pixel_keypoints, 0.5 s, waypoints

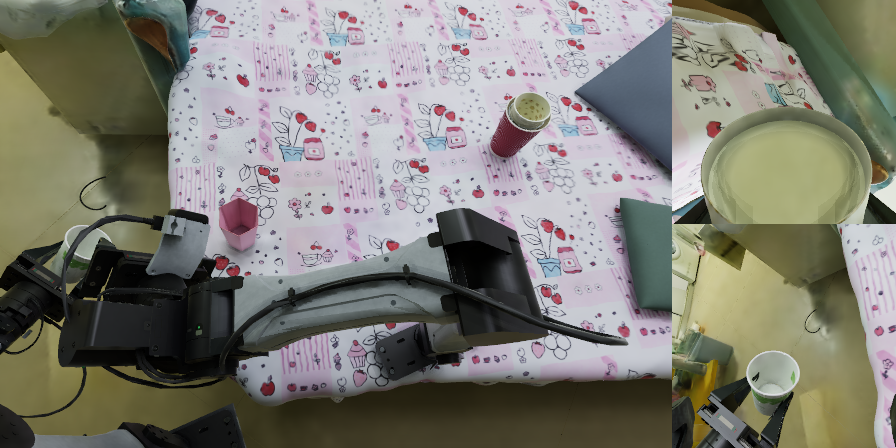R -259 38 513, -56 -47 68, 69 18 70, 97. L -439 59 647, 16 -55 82, -71 -64 -29, 59. Camera 1161, 8 -41 -91

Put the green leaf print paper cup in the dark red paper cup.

R300632574227546552320561558 L182614480222511475263552475
